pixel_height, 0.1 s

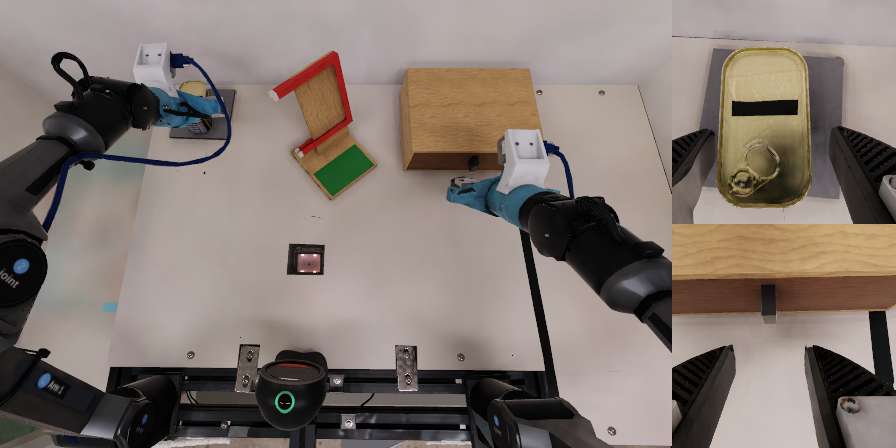R 258 522 227, 1 82 57, 100 0 -1, 48. L -294 540 397, -3 83 56, 100 0 6, 80. Camera 585, -1 96 28, 100 1 0

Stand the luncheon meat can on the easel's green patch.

R478184063500500500501 L193110048502500500499
